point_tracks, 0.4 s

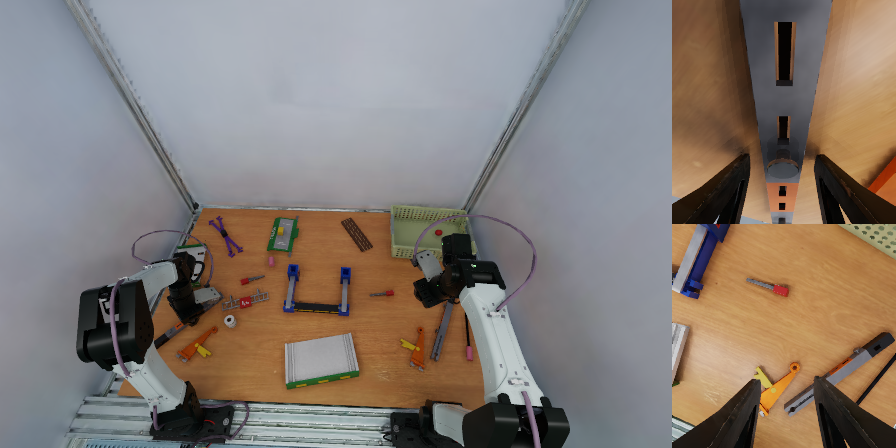R 234 184 749, -15 36 92, 92 -30 27, 37. L -468 301 889, -18 75 63, 71 55 -45, 45. Camera 895, 0 -63 -77
0: (446.2, 285.7, 0.638)
1: (414.4, 296.5, 0.741)
2: (431.9, 288.8, 0.756)
10: (183.2, 296.2, 0.813)
11: (194.3, 325.5, 0.875)
12: (184.8, 311.4, 0.904)

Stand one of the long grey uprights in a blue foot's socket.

0: (446.2, 285.7, 0.638)
1: (414.2, 296.6, 0.741)
2: (432.0, 288.7, 0.757)
10: (183.2, 296.3, 0.813)
11: (190.9, 320.6, 0.885)
12: (187.9, 316.3, 0.894)
